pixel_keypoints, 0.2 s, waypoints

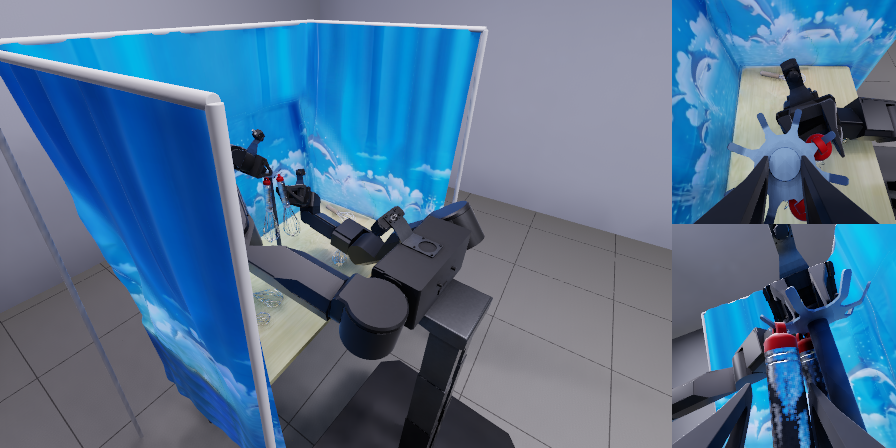R -179 -117 1114, -46 -18 -87, -89 1 46, 42. L -229 -174 1080, 47 16 87, 80 34 -49, 25. Base. Camera 871, 0 -83 -56

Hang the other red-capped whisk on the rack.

R469461505459447504442449508 L405404500435423502428420498 B500500500
